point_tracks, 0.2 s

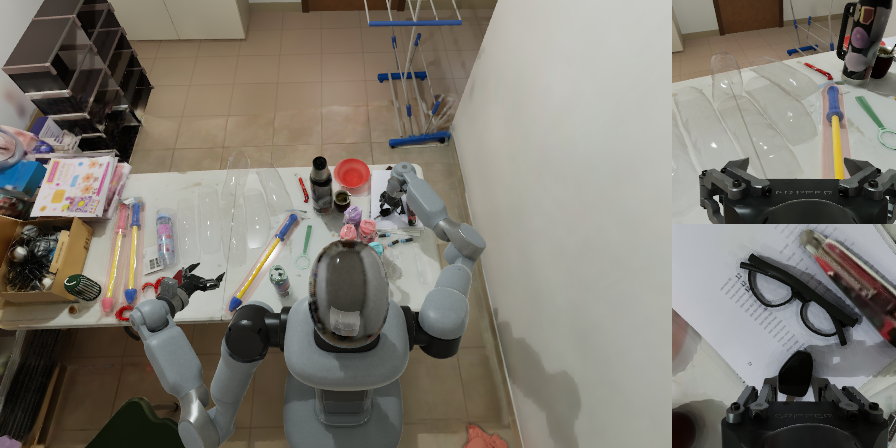R 215 -54 1581, -9 42 90, 72 65 -23, 35. L -444 156 1303, 30 -39 87, 93 31 -18, 102. Camera 1410, -1 -48 -88
0: (391.5, 198.2, 1.473)
1: (380.4, 207.5, 1.587)
2: (389.9, 215.7, 1.575)
10: (191.3, 285.3, 1.198)
11: (227.7, 272.9, 1.292)
12: (198.1, 261.8, 1.314)

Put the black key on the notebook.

0: (391.1, 199.7, 1.482)
1: (383.0, 211.6, 1.592)
2: (386.4, 214.5, 1.588)
